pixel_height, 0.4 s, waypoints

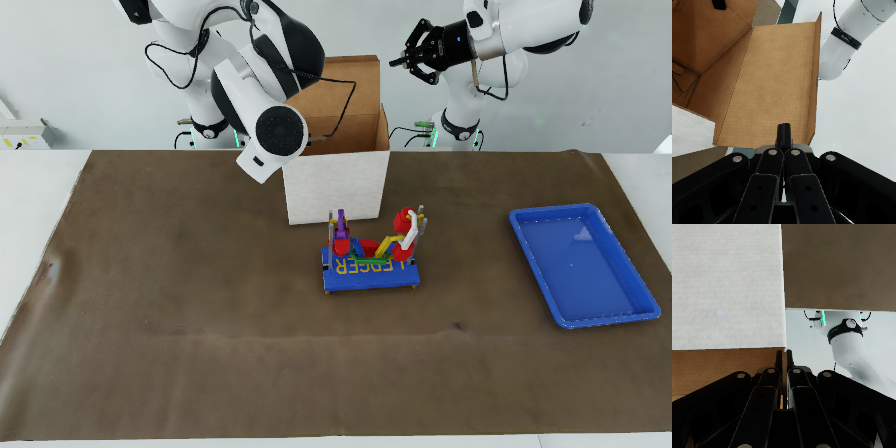R -111 629 669, -11 72 69, -99 -4 -12, 4. L 138 483 761, -79 53 30, -21 -71 67, 0. Camera 876, 2 82 58, 100 -2 0

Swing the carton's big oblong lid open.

R281142242501501500525 L388073390467513475501
